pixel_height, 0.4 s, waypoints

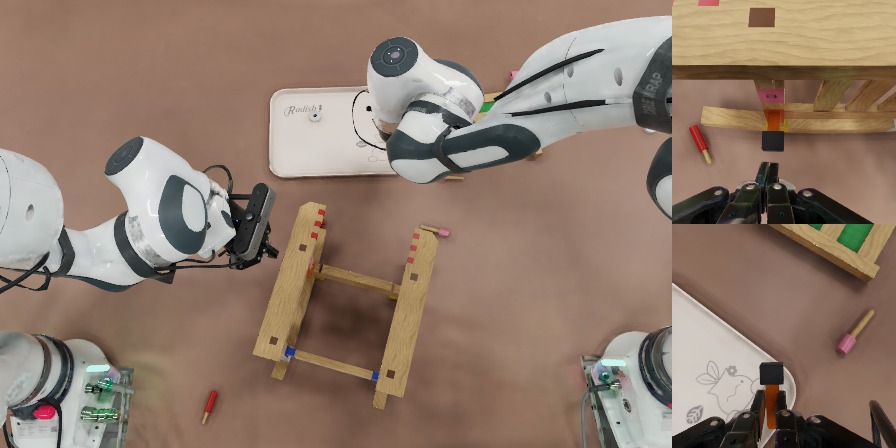R 109 975 516, 11 99 7, 64 -2 -77, 10. L -146 938 292, 45 88 -13, -27 0 -96, 0. Camera 1034, -2 94 35, 100 2 0

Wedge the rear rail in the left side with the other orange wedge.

R407178065502553501490 L269253096500500500500
